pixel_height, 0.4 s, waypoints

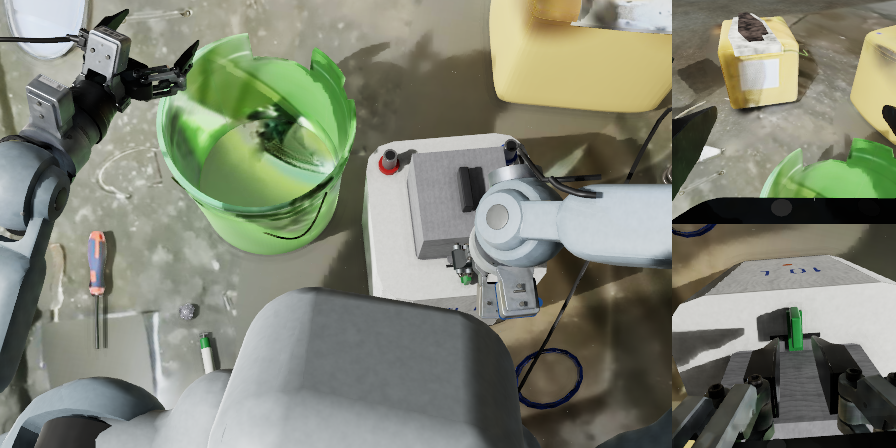R 194 1133 318, -2 99 11, -100 -1 -8, 23. L -219 931 583, 41 30 86, 90 0 -44, 101. Camera 1450, 0 95 32, 100 0 0

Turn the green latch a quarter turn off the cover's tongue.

R468272282500500500499
